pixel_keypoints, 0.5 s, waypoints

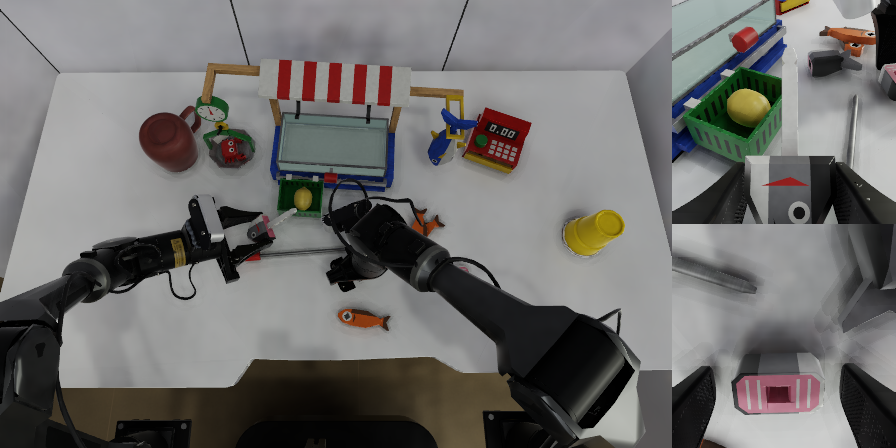R 53 80 755, 0 31 95, 91 -39 13, 70. L -130 11 736, 84 -20 51, 36 90 -25, 46. Camera 757, 0 -31 -95

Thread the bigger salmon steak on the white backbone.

R536543502512581503548556500 L354533500430532502420488498
